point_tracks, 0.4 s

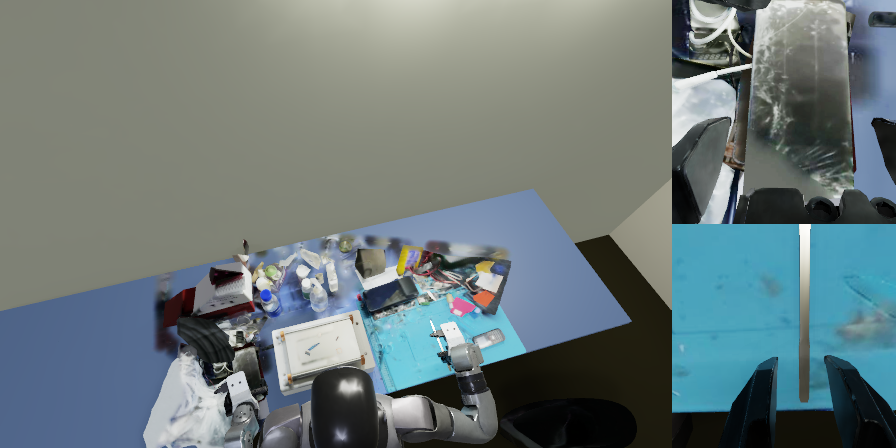R 331 395 1078, -5 37 93, 97 -19 12, 27. L -251 457 1019, -19 -11 98, 95 -28 15, 81. Camera 1150, -2 -56 -82
0: (462.2, 355.4, 0.966)
1: (439.9, 358.4, 1.075)
2: (454.5, 354.7, 1.081)
10: (244.5, 413.1, 0.901)
11: (264.5, 380.3, 1.026)
12: (229.1, 393.0, 1.011)

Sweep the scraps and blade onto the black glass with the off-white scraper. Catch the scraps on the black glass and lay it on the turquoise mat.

0: (462.3, 355.8, 0.971)
1: (440.1, 358.6, 1.080)
2: (454.4, 355.0, 1.086)
10: (245.2, 413.5, 0.907)
11: (265.1, 380.8, 1.032)
12: (229.7, 393.0, 1.016)
